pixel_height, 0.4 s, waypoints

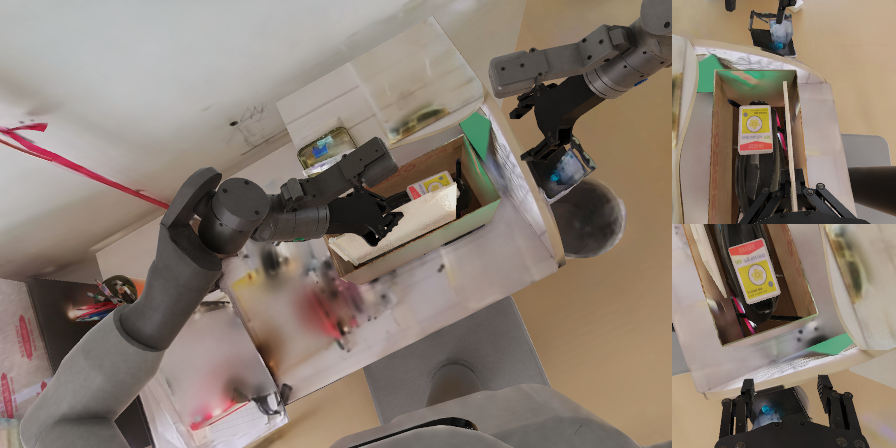R 119 650 270, -48 88 -7, -14 1 99, 61. L -68 631 157, 64 75 16, 40 -15 -90, 4. Camera 883, -24 95 22, 97 24 0

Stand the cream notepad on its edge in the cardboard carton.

R524134233500500500501 L403222206498500504496
